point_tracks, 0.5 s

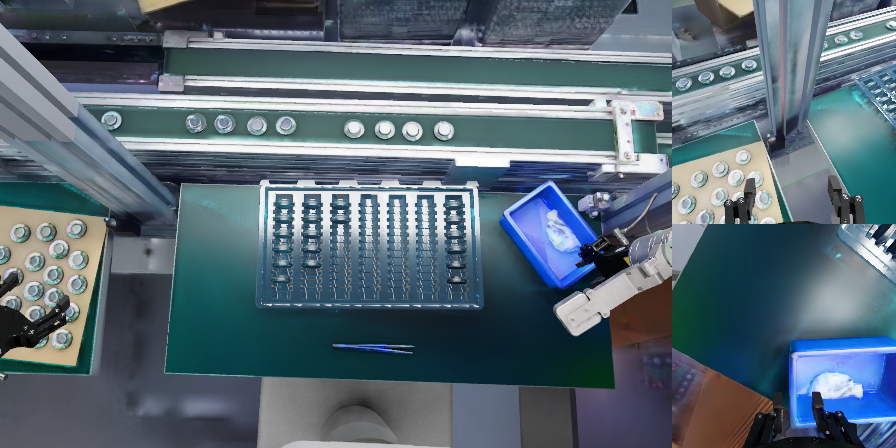R 387 72 872, -9 21 97, -57 -81 12, 28. L -394 93 759, 30 -58 76, 93 36 -9, 70. Camera 961, 0 -23 -97
0: (641.6, 259.4, 0.755)
1: (603.2, 285.0, 0.869)
2: (583.2, 258.4, 0.875)
10: (-37.1, 365.4, 0.668)
11: (65.4, 308.3, 0.755)
12: (4.8, 282.5, 0.763)

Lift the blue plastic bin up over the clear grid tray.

0: (622.0, 265.1, 0.806)
1: (588.2, 288.6, 0.920)
2: (570.2, 264.8, 0.926)
